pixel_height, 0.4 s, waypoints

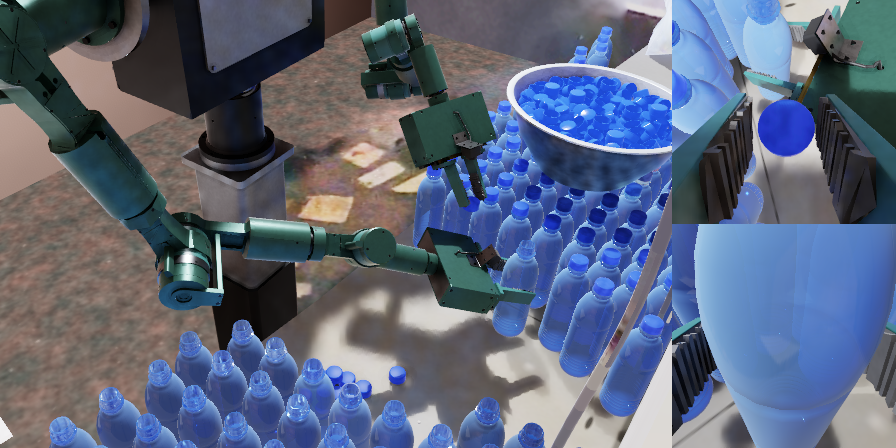R 311 756 793, 93 34 12, 14 -2 -99, 72. L 232 639 885, 34 77 -54, -85 0 -53, 31. Base. Camera 873, 0 62 78, 100 0 0

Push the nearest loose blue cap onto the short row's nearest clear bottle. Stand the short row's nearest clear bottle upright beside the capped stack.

R514284110501500500491 L482201233500489500497 B500500500
